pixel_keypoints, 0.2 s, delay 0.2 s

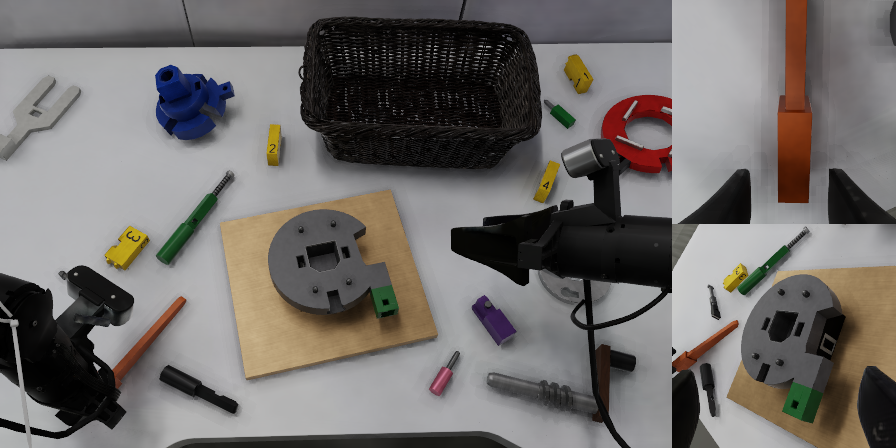R 135 9 602, -83 -8 56, 56 -14 82, 70. L -259 176 658, -2 51 86, 84 48 -26, 32. Camera 698, 1 -50 -87

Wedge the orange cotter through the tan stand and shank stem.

R778534500622527497660505503 L213709526272780524239744521
